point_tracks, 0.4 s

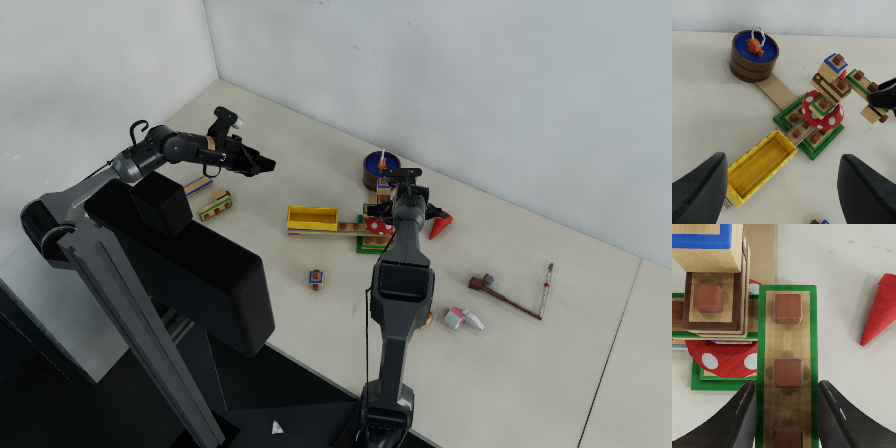R 154 -16 1301, 3 16 99, 100 4 -4, 31. L -161 -139 1195, 70 6 71, 62 43 -65, 57. Camera 1176, -1 -61 -79
0: (406.2, 207.5, 1.182)
1: (390.6, 216.6, 1.302)
2: (412.3, 217.4, 1.300)
10: (213.5, 151.3, 1.111)
11: (271.0, 166.2, 1.170)
12: (252.0, 153.5, 1.221)

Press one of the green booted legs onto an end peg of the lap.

0: (405.4, 207.9, 1.187)
1: (396.7, 216.3, 1.306)
2: (405.2, 216.7, 1.305)
10: (209.4, 145.7, 1.095)
11: (268.7, 157.8, 1.154)
12: (250.3, 140.8, 1.201)
